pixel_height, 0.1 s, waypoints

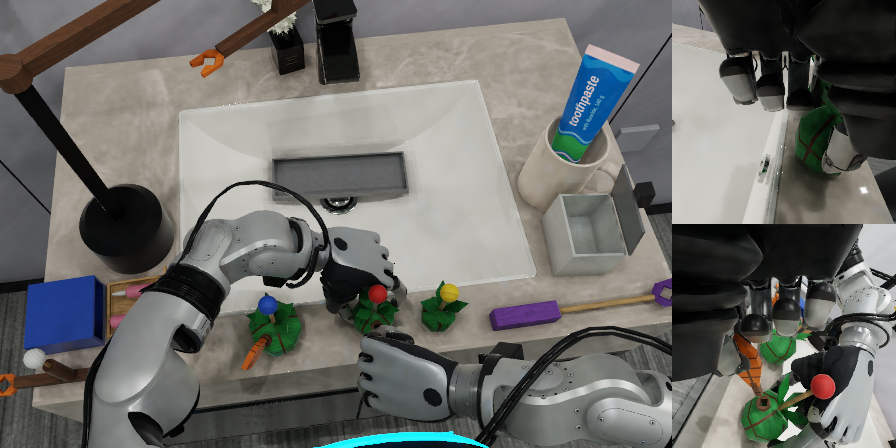R 54 589 128, -7 84 53, 99 -1 13, 5, tips -6 -88 145, -9 -109 143, 6 -80 107, 19 -83 99, 33 -86 91. L 40 642 204, 14 94 -32, 95 -3 32, 44, tips -8 65 148, -11 124 145, 7 78 106, 19 80 98, 33 85 91. Camera 669, 0 90 44, 100 0 0

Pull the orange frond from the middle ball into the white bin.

R389368082499500501495t500501500i500499500 L367311024499500502487t500500500
